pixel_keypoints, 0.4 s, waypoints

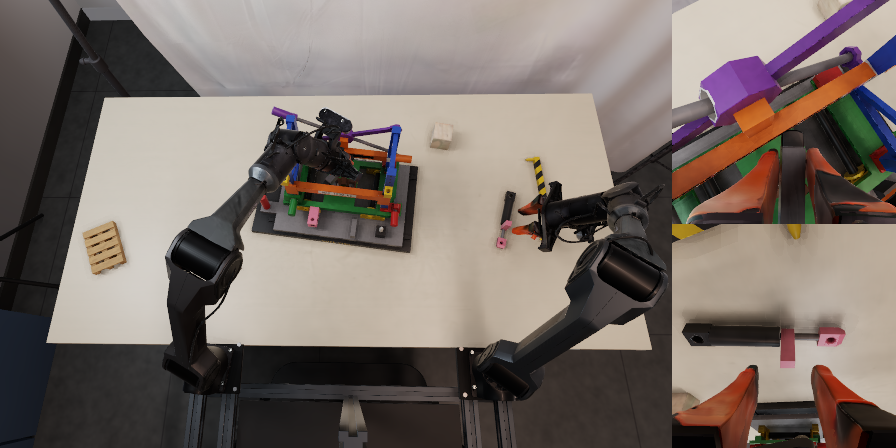R 439 -6 952, -45 15 88, -31 90 -31, 41. L 18 -142 929, 46 -1 89, 75 54 -38, 17. Camera 980, -3 -33 -94

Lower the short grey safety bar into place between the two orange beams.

R735483500688481499684511501 L488400501516414505511406497
